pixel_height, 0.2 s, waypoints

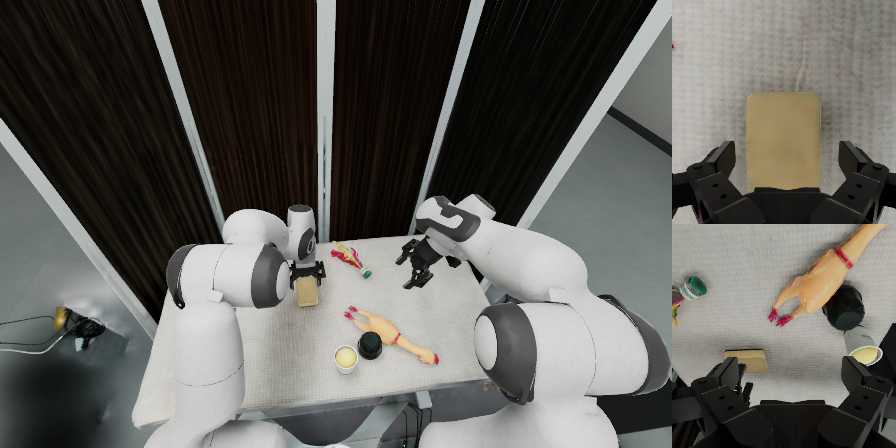R 231 821 603, -50 87 -6, 12 0 -99, 85. L -79 1006 680, 3 98 -21, -99 -1 -17, 85. Camera 1071, 2 71 71, 100 -3 0

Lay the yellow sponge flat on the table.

R402275250500500500501 L307288043500500500500
